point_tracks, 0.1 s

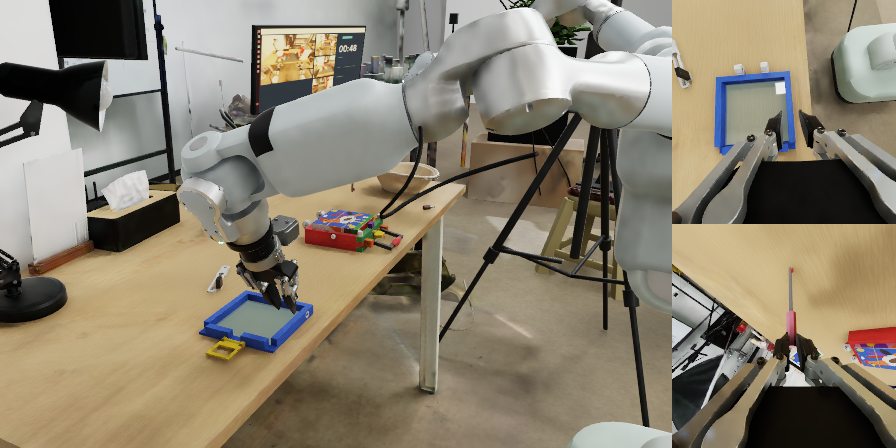R 52 -191 1544, -69 66 30, 34 66 -67, 13. L -81 133 912, 21 67 71, 91 13 -39, 22. Camera 484, 0 -94 -33
0: (386.9, 121.6, 1.508)
1: (352.9, 149.7, 1.555)
2: (357.4, 156.9, 1.532)
10: (263.2, 259.8, 0.827)
11: (297.0, 309.5, 0.904)
12: (274.2, 304.5, 0.920)

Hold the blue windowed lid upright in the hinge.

0: (386.3, 121.2, 1.510)
1: (353.0, 150.9, 1.549)
2: (355.0, 154.5, 1.533)
10: (262.9, 259.6, 0.826)
11: (297.0, 309.5, 0.903)
12: (273.7, 304.4, 0.920)
